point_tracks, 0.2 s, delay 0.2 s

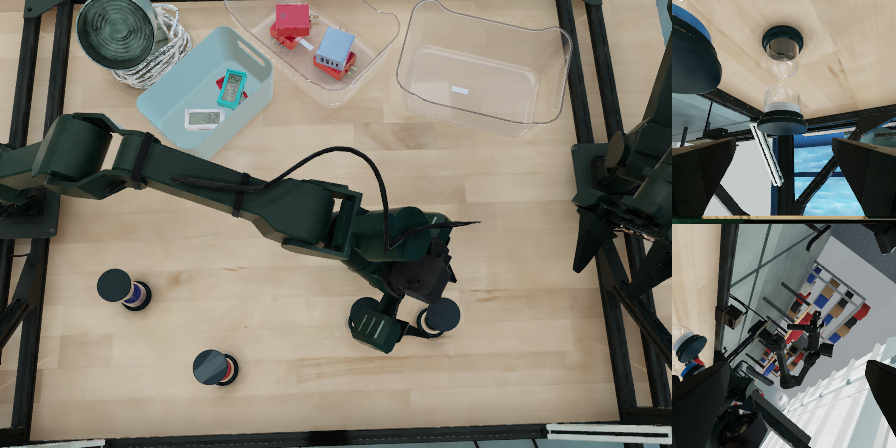R 319 62 703, -57 82 6, 35 31 -89, 79. L 131 107 787, 67 53 52, 47 -85 25, 79. Camera 909, 1 -27 -96
0: (667.1, 193.2, 0.696)
1: (576.0, 261.0, 0.747)
2: (638.7, 293.6, 0.659)
10: (376.9, 259.9, 0.725)
11: (450.6, 272.1, 0.800)
12: (418.4, 338.2, 0.775)

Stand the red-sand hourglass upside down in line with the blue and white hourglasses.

0: (667.1, 193.2, 0.696)
1: (575.8, 260.9, 0.747)
2: (639.0, 293.7, 0.659)
10: (374.6, 257.2, 0.722)
11: (448.8, 269.9, 0.796)
12: (416.0, 336.3, 0.772)
